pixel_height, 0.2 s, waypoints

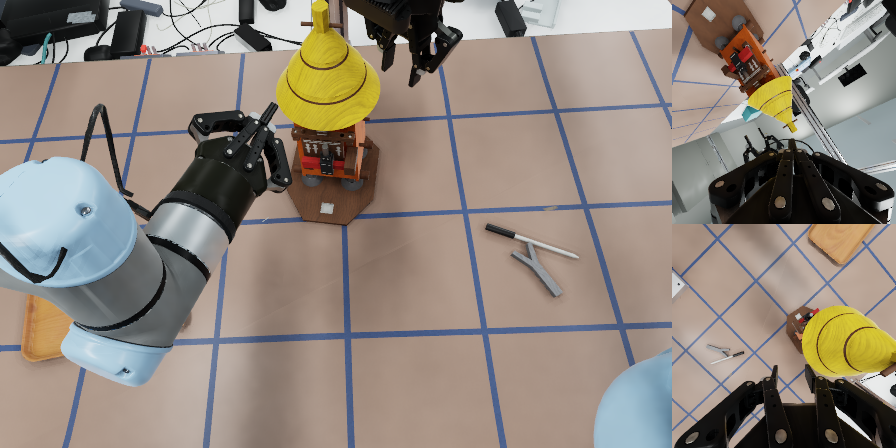R 68 466 456, -5 100 -3, -76 -1 65, 45. L -104 411 340, 32 18 93, -76 -54 37, 0. Camera 798, -5 91 42, 100 5 0

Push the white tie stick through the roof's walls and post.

R406077323499492498499 L273096399499500502500
